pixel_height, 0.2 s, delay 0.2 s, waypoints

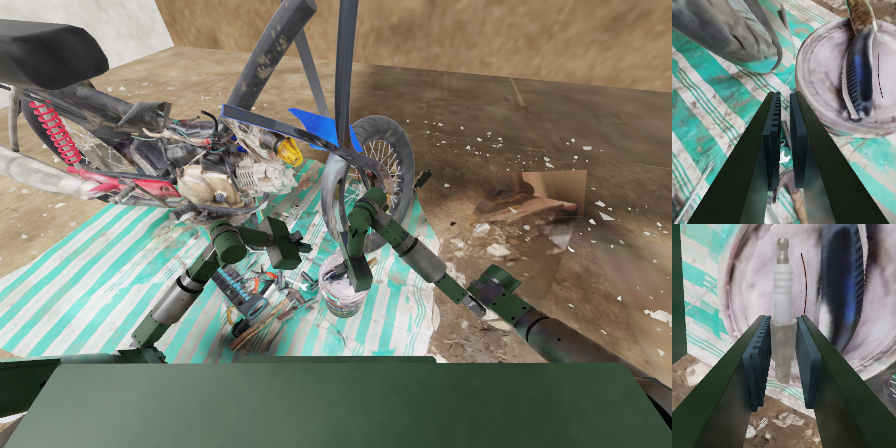R 49 657 321, 0 100 0, -26 0 97, 17. L -95 618 408, 58 75 33, 43 5 -90, 7. Base. Camera 911, 0 77 64, 100 0 0

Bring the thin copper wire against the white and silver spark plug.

R352279249500500500483 L307248294500501499499 B500500500
